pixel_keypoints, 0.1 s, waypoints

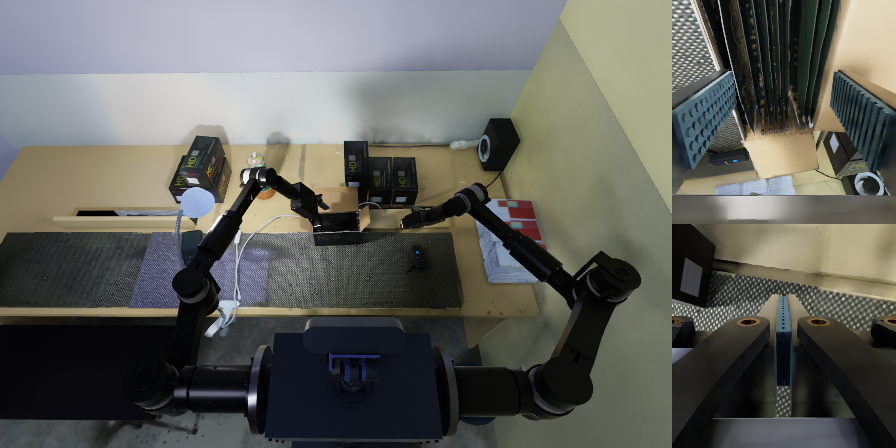R 252 8 1350, -26 17 95, 96 -7 27, 0. L -38 -30 1371, 47 32 82, -3 -93 38, 59. Camera 1300, -2 -53 -85

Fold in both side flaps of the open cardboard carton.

R582495500565504500570503500 L473469494490474493490499496
